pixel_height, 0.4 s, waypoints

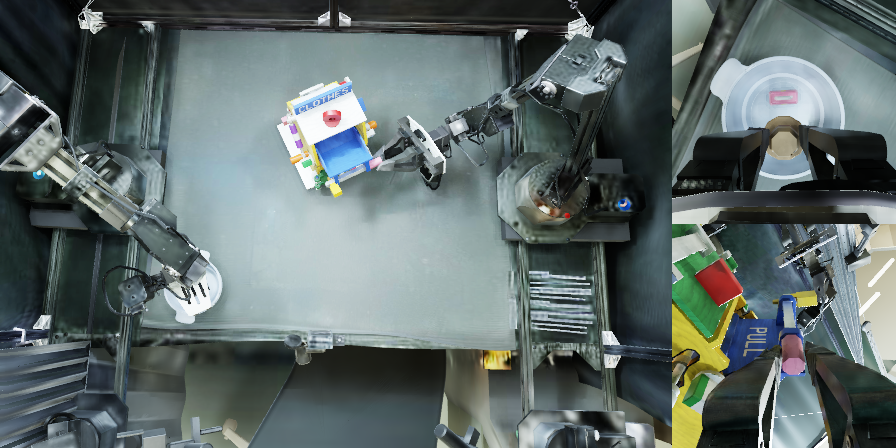R 93 919 304, -90 -1 -44, 39 -46 -80, 14. L -286 978 67, -25 96 -11, -44 -1 90, 22. Camera 1064, 1 98 19, 100 -1 0

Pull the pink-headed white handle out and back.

R380164141500500499486 L206269104500474500486
